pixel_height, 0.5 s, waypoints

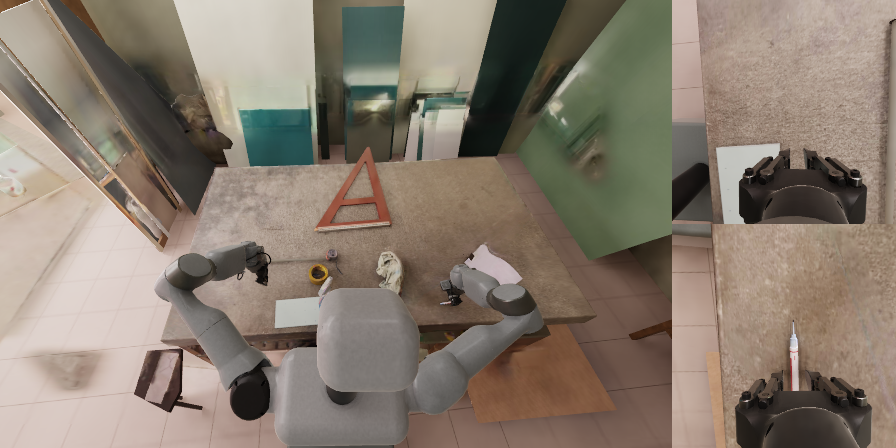R 569 1324 529, 17 99 2, -11 0 99, 31. L -351 1201 579, 0 100 0, -2 0 100, 21. Camera 1337, -1 79 62, 100 1 0

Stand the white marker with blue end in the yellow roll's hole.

R451302011500500500477 L267283136500500500500
